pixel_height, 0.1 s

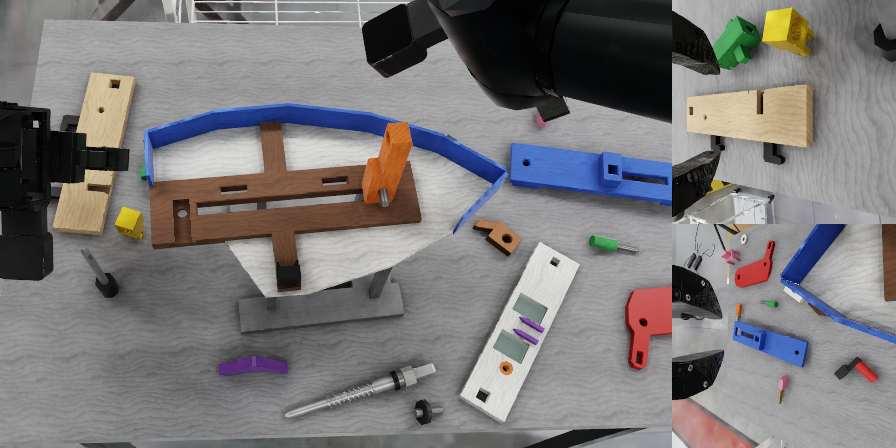R 280 608 429, 54 84 8, -14 0 99, 33. L -252 818 449, 4 87 50, -100 1 7, 78. Camera 867, 8 91 40, 100 -8 0

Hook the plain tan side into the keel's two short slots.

R553094259500500500501 L085154050500500500499
